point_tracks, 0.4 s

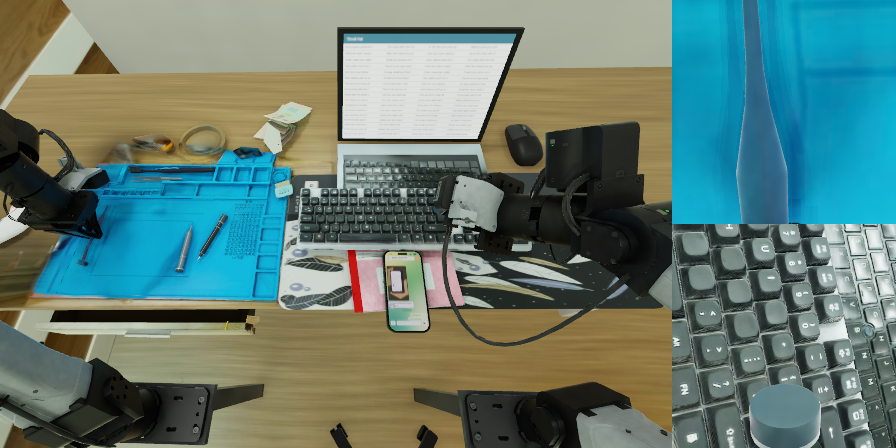R 178 -20 472, -49 -10 86, 20 -98 -1, 8. L -471 16 582, 2 54 84, 100 1 -3, 10. Camera 551, -1 -45 -89
0: (530.4, 217.6, 0.369)
1: (448.1, 219.7, 0.472)
2: (451.6, 202.3, 0.472)
10: (40.1, 193.3, 0.482)
11: (99.8, 232.5, 0.582)
12: (84.9, 232.3, 0.583)

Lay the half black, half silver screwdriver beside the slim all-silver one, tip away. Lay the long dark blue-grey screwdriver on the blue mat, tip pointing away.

0: (522.0, 214.3, 0.363)
1: (436.1, 208.1, 0.459)
2: (438.3, 195.0, 0.456)
10: (41.1, 195.6, 0.487)
11: (97.3, 233.2, 0.589)
12: (87.2, 233.0, 0.589)
